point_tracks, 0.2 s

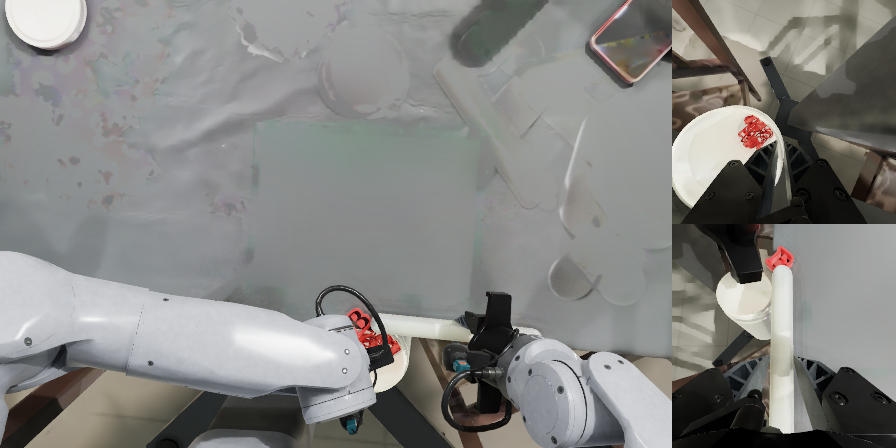R 160 142 803, -27 -11 96, 9 -99 -9, 26. L 10 202 883, 9 22 97, -95 31 2, 5. Camera 819, -5 9 -99
0: (508.9, 362.8, 0.688)
1: (457.1, 350.2, 0.805)
2: (460.8, 315.7, 0.801)
10: (335.4, 365.5, 0.766)
11: (334.7, 367.7, 0.883)
12: (351.3, 362.5, 0.883)

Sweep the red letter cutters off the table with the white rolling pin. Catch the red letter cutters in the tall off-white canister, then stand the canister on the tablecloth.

0: (509.0, 362.9, 0.688)
1: (458.1, 340.5, 0.804)
2: (459.7, 325.5, 0.802)
10: (335.4, 365.6, 0.766)
11: (336.4, 367.3, 0.883)
12: (349.6, 363.1, 0.883)
